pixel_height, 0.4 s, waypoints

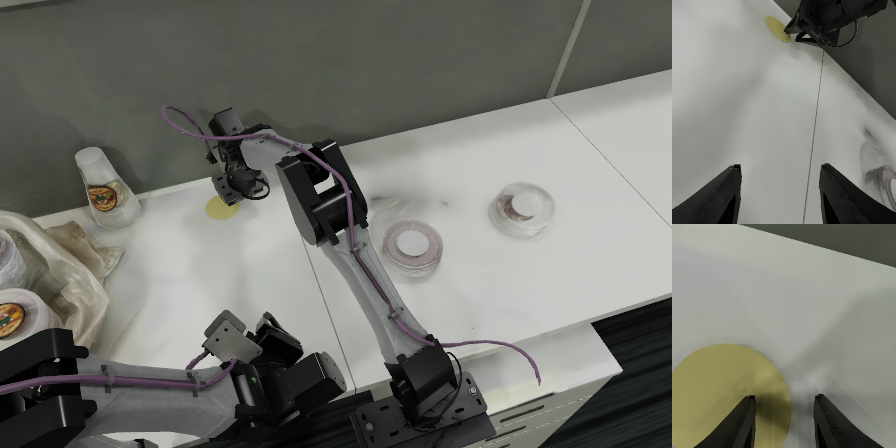R -222 840 757, -31 90 30, 80 7 60, 30. L -120 729 377, -21 39 89, 65 -63 43, 40. Camera 855, 0 78 63, 100 0 0

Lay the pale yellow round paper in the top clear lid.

R235196015500500500501 L260329126500500500501
